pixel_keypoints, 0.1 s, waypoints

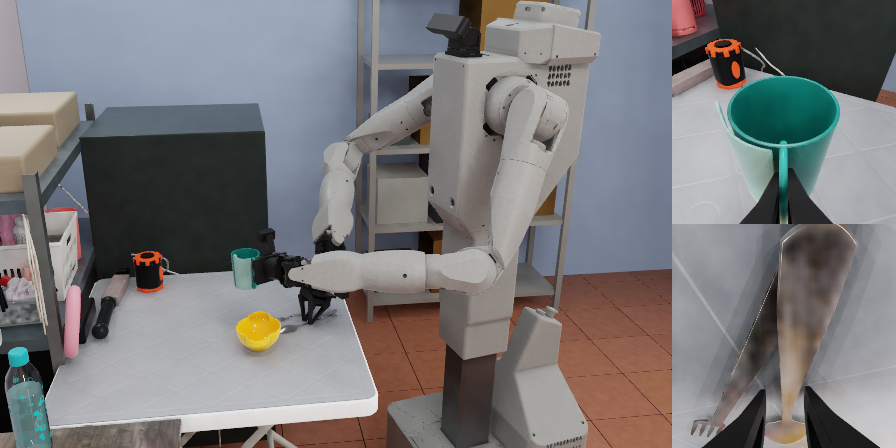R -77 268 1938, -28 95 13, 57 27 -78, 24. L -219 115 1880, -57 -1 82, 80 -20 56, 5. Camera 931, 0 -94 -34

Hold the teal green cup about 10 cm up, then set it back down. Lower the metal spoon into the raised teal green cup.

R486583501469638502479648499 L442567501423562499417564502
